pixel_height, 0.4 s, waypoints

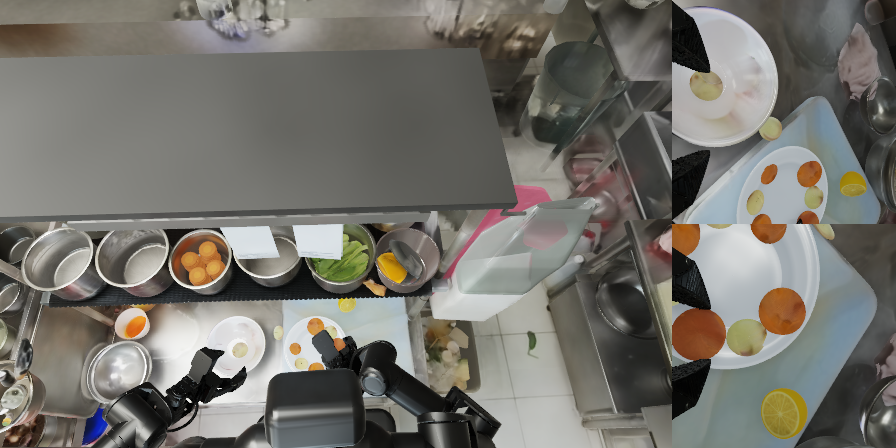R 6 1358 259, -10 85 52, 82 -22 53, 48. L -286 1273 202, 35 77 53, 83 0 -55, 72. Camera 1411, 0 90 45, 100 0 0

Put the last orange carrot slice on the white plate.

R337347044500500499495 L235360139500500500501
